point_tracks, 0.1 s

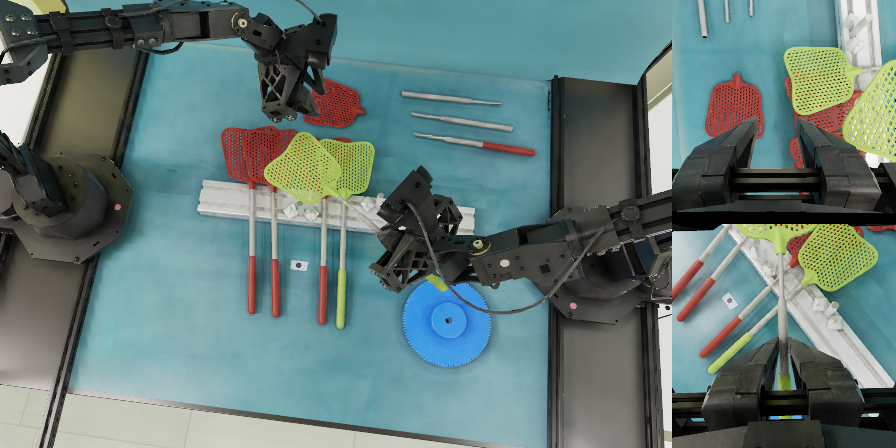R 76 16 781, -51 -15 85, 66 -70 27, 8. L -31 -207 845, 53 35 77, -21 94 -29, 35. Camera 897, 1 -29 -96
0: (437.5, 248.8, 0.679)
1: (379.2, 240.5, 0.777)
2: (390.7, 227.8, 0.785)
10: (272.2, 57.3, 0.753)
11: (313.8, 115.0, 0.837)
12: (320.8, 86.8, 0.853)

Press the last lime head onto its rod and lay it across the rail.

0: (433.9, 257.9, 0.680)
1: (380.4, 240.9, 0.781)
2: (389.6, 232.8, 0.786)
10: (278.4, 40.9, 0.780)
11: (317.5, 99.7, 0.863)
12: (324.9, 72.6, 0.880)
